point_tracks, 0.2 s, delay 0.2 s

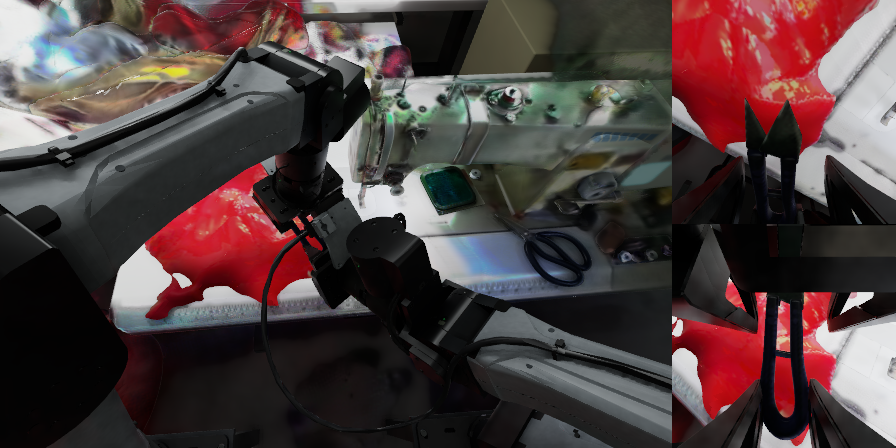R -26 31 499, -57 -32 75, 76 -56 34, 32. L -58 -17 512, -13 39 91, 77 -55 34, 58. Camera 564, 3 -49 -87
0: (371.1, 280.9, 0.409)
1: (304.1, 255.2, 0.490)
2: (331.6, 234.6, 0.508)
10: (300.1, 170.5, 0.402)
11: (317.7, 199.2, 0.525)
12: (276.4, 226.8, 0.498)

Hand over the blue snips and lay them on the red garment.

0: (371.0, 280.9, 0.409)
1: (308.8, 251.6, 0.493)
2: (327.1, 237.9, 0.505)
10: (296.5, 170.1, 0.401)
11: (313.6, 199.8, 0.524)
12: (272.5, 227.0, 0.497)
